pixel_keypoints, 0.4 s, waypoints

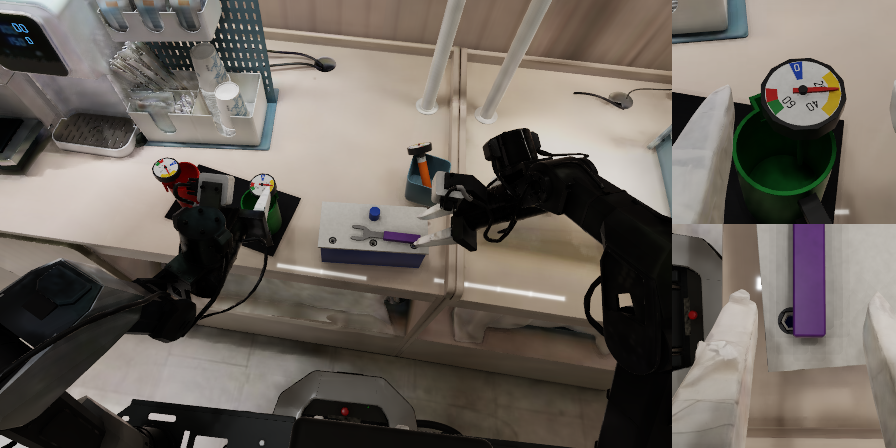R 150 9 689, -67 27 69, 15 -87 48, 39. L -152 -53 666, 15 -67 73, 99 11 -10, 62. Camera 762, 0 -45 -89

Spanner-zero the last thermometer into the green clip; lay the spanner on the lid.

R670438383596500395597448402 L362531363422449375368439380
